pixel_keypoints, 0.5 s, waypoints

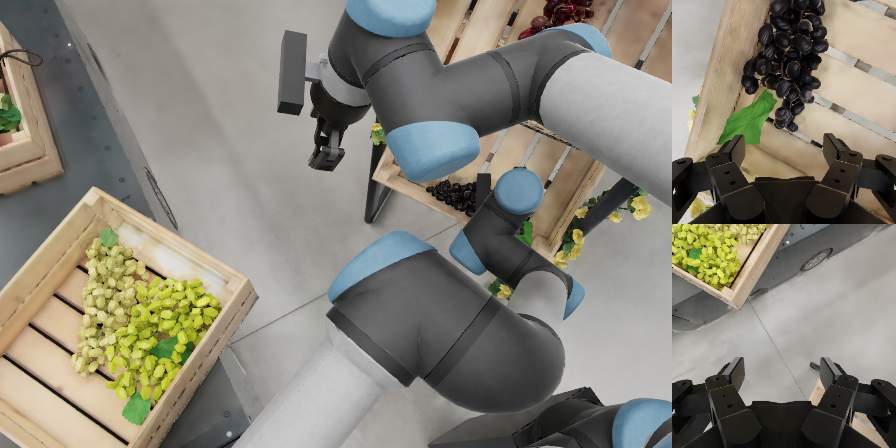R -25 -122 741, -27 28 92, 2 -95 30, 68. L 392 -42 1142, 32 5 95, 5 -100 3, 70. Camera 1566, 0 -40 -92

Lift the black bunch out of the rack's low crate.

R506305500 L682468605682446595681503595
